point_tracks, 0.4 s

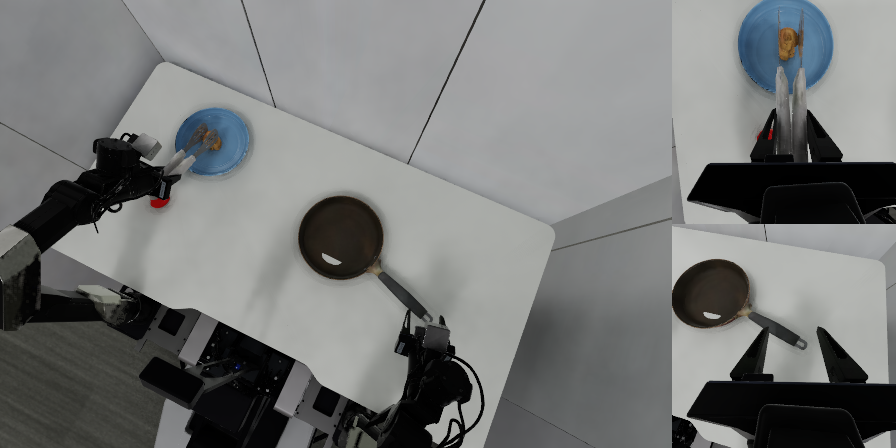R 185 196 774, 20 -66 73, 97 21 -8, 66. L -392 -119 882, 29 -32 90, 88 45 -12, 37. Camera 939, -1 -22 -97
0: (423.3, 373.0, 0.686)
1: (404.4, 313.6, 0.777)
2: (445.4, 323.1, 0.770)
10: (130.9, 185.0, 0.773)
11: (180.7, 178.9, 0.878)
12: (160.8, 168.6, 0.885)

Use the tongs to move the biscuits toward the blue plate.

0: (423.3, 372.9, 0.686)
1: (404.3, 313.5, 0.777)
2: (445.6, 323.1, 0.770)
10: (134.2, 187.1, 0.787)
11: (180.8, 179.5, 0.893)
12: (164.7, 171.2, 0.898)
